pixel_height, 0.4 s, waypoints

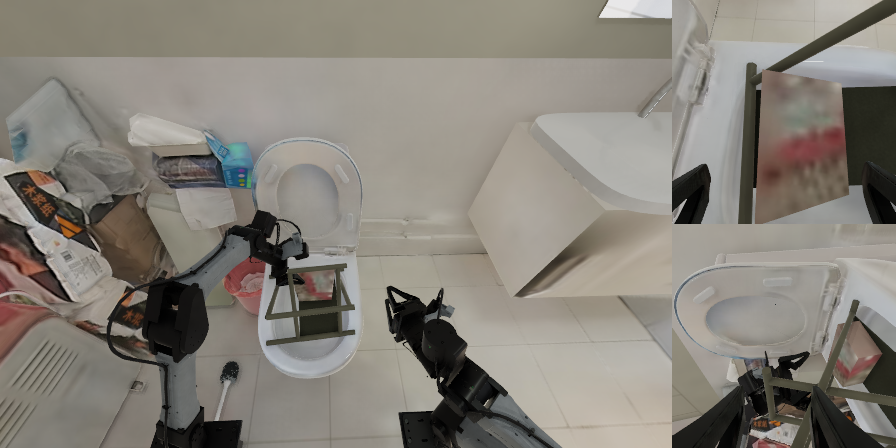R 146 614 312, -37 21 91, 1 97 -22, 45. L -105 728 470, 67 74 8, 12 0 -99, 97. Camera 1250, 1 74 67, 100 -1 0

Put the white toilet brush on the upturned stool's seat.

R391297636500500500501 L292268521492494497495
